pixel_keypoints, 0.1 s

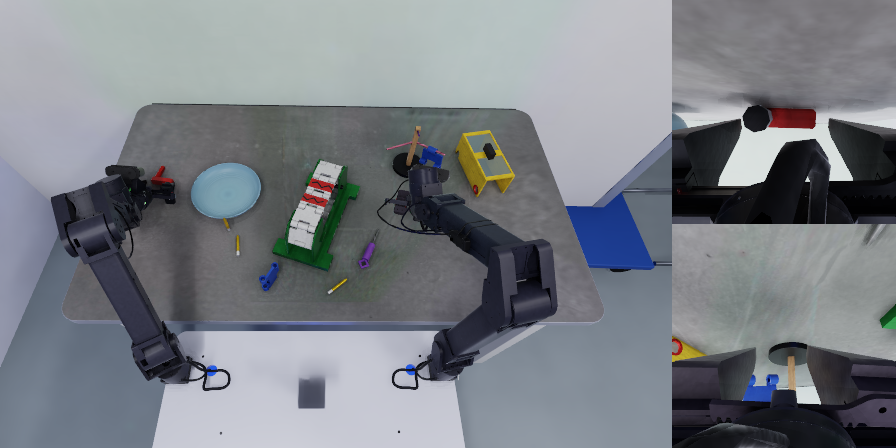R 210 -51 994, 7 -11 99, -99 -16 5, 43. L -527 -119 1120, 11 -49 86, -99 -10 7, 82. Camera 928, 2 -52 -85

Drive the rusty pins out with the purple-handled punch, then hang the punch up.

R576488494586486492559478496 L302467500307438500342442500
